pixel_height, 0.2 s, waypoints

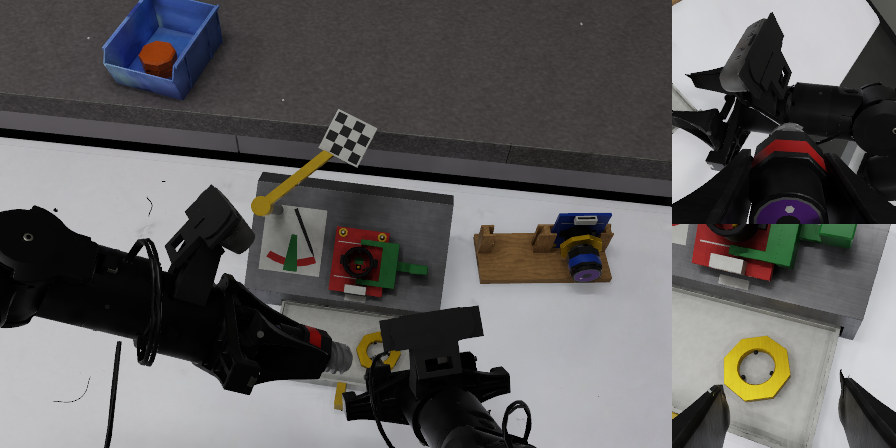R 74 701 323, -16 67 73, 98 3 19, 56. L -27 521 252, 85 53 0, 35 -55 -76, 34. Camera 758, 0 81 58, 100 0 0

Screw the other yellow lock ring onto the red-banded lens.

R393366055501493497501 L301349236499500501466
